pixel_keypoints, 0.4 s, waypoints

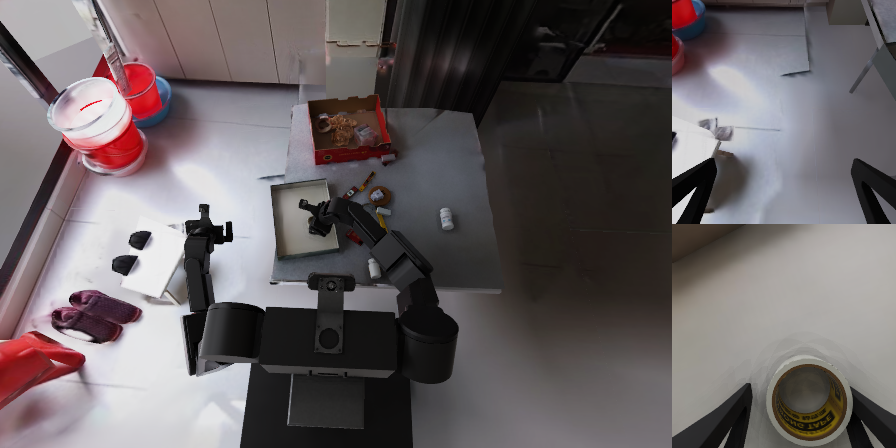R -76 2 1393, -47 29 83, 30 -83 46, 62. L -407 -1 1302, 0 -40 92, 100 4 2, 99. Camera 1255, 1 -47 -88

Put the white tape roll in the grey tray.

R502477456482504464491480460 L369523500397500500364498500
